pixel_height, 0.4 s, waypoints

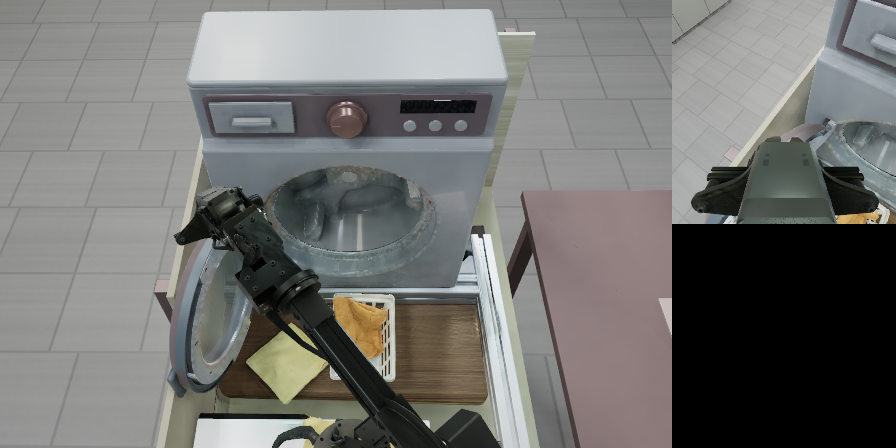R -156 536 411, -41 68 61, 84 2 54, 9. Camera 927, -2 80 60, 100 2 0

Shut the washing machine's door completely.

R168234371484490487491
